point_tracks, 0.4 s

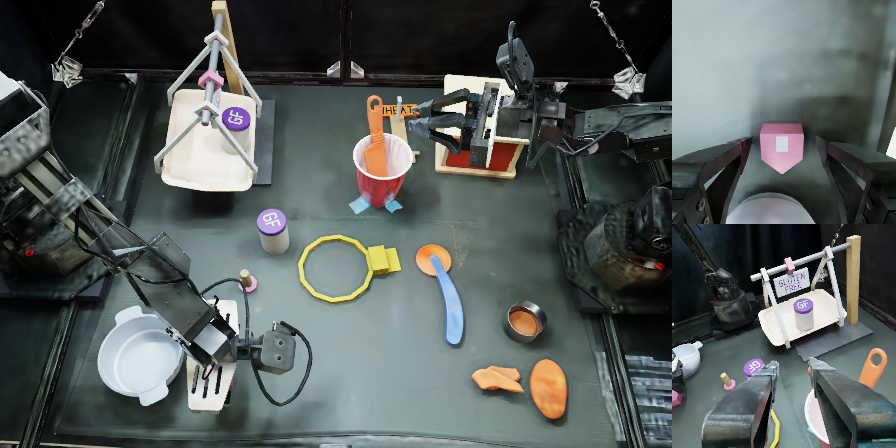R 115 -148 740, -95 -16 27, 30 -69 66, 22. L -171 225 798, 0 53 85, -3 85 -53, 59. Camera 812, 0 -52 -85
0: (508.0, 127.6, 0.708)
1: (415.7, 126.5, 0.726)
2: (421.7, 109.7, 0.753)
10: (205.8, 346.8, 0.696)
11: (218.5, 400.7, 0.777)
12: (226.1, 348.1, 0.819)

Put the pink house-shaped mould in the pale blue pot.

0: (508.1, 127.7, 0.707)
1: (415.7, 126.6, 0.726)
2: (421.8, 109.7, 0.754)
10: (205.8, 346.9, 0.697)
11: (220.4, 386.8, 0.788)
12: (224.2, 360.9, 0.809)
